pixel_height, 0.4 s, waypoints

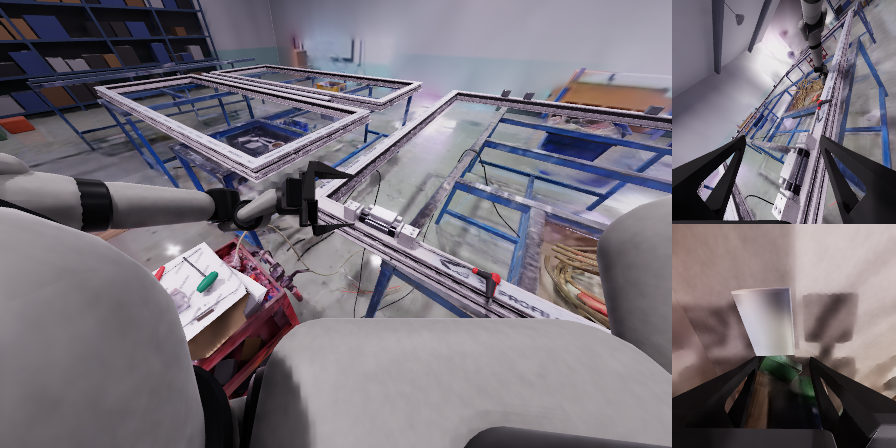R 679 607 74, 0 99 -11, 65 9 75, 61. L 24 231 287, 100 0 0, 0 71 -71, 89. Base. Camera 661, 0 72 70, 100 0 0

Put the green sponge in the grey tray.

R602365055496505490499 L349200430500500500501 B500500500
